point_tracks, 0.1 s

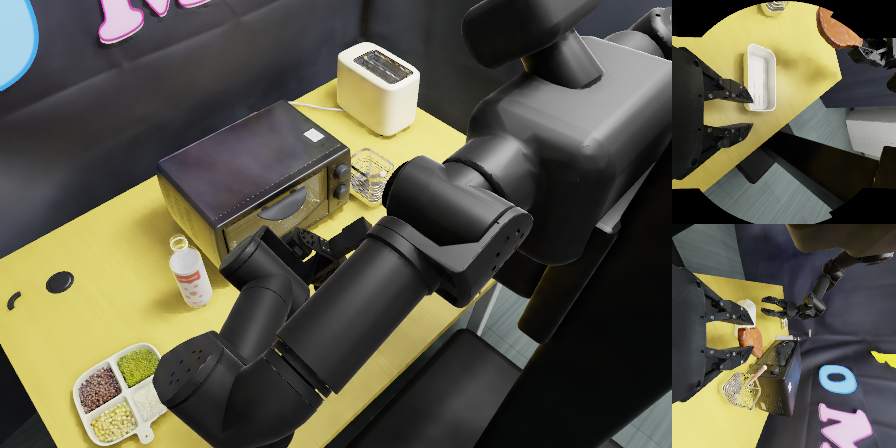R 258 -94 1059, -92 39 -4, -33 -71 62, 40. L 79 140 995, 66 38 65, 20 74 -64, 40. Camera 927, 0 -65 -76
0: (513.8, 156.4, 1.063)
1: (468.1, 188.4, 1.040)
2: (454.1, 169.1, 1.077)
10: (336.1, 276.9, 0.917)
11: (380.9, 309.5, 0.976)
12: (373.0, 283.8, 1.014)

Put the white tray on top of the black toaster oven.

0: (513.8, 156.3, 1.063)
1: (463.3, 181.8, 1.052)
2: (458.7, 175.4, 1.065)
10: (339.2, 275.6, 0.918)
11: (385.2, 306.0, 0.977)
12: (376.8, 280.5, 1.015)
